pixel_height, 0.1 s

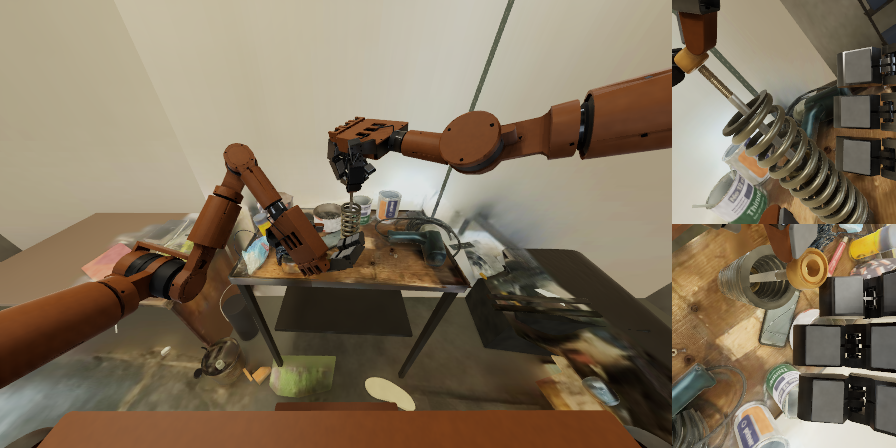R 44 230 500, 13 99 -3, -17 -1 -99, 20, tips -134 -58 127, -133 -92 119, -95 -107 119, -74 -133 107. L -20 352 448, 46 0 89, 89 0 -46, 60, tips -135 57 130, -153 124 129, -129 152 128, -102 175 117. Base. Head 0 36. Camera 547, 0 59 81, 100 0 0

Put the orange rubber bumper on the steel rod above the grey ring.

R351188312500500500499t500500500i500500500m500500500r500500500 L330231195500500500499t500501499i500500500m500500500 B500500500 E500499
